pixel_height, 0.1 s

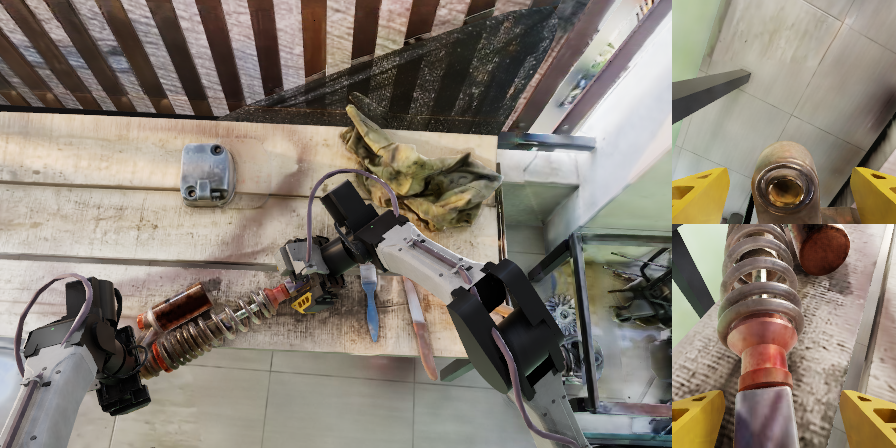R -96 878 250, -79 52 -32, -38 -1 93, 66. L -358 877 98, -12 99 -6, -39 1 92, 68. Camera 904, -2 92 38, 100 2 0

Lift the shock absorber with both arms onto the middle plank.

R293291007498501496499 L131376018499502500499
